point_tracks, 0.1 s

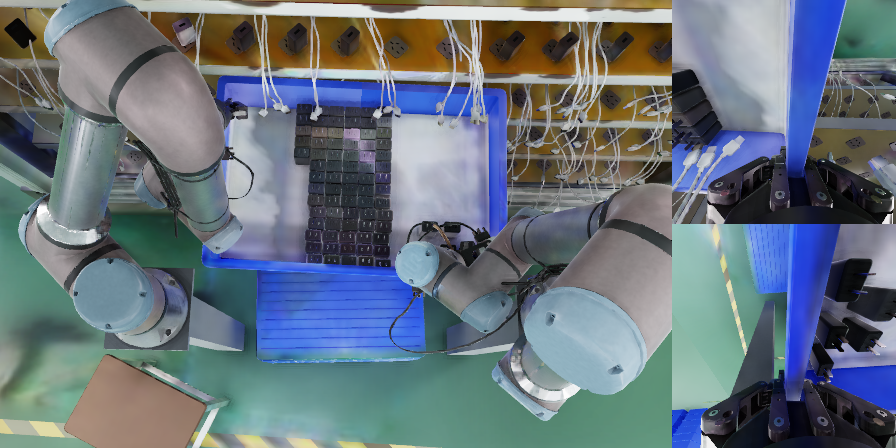R 302 111 1314, 55 15 82, 4 -99 15, 18. L -246 -264 1390, 4 -38 92, -100 -4 3, 18. Camera 1151, 0 -23 -97
0: (458.8, 272.5, 1.216)
1: (481.3, 286.7, 1.312)
2: (481.4, 268.2, 1.317)
10: (211.7, 116.0, 1.279)
11: (215.2, 103.4, 1.391)
12: (232.4, 104.1, 1.390)

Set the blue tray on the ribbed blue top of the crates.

0: (458.9, 277.5, 1.212)
1: (481.4, 287.0, 1.309)
2: (481.5, 277.3, 1.312)
10: (210.8, 116.7, 1.271)
11: (218.5, 106.3, 1.384)
12: (227.8, 106.7, 1.383)
